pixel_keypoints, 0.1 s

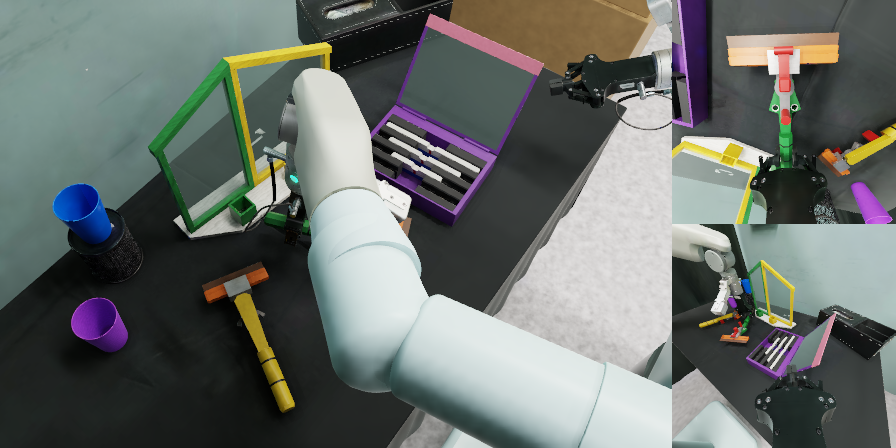R 344 -214 895, -93 10 35, 10 -85 52, 0. L -59 -1 911, -13 46 88, -25 84 -48, 22. Camera 840, 0 -52 -86

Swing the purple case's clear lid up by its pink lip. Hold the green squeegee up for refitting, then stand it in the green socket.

R804274500719303500718289500 L479430461462487477468471464
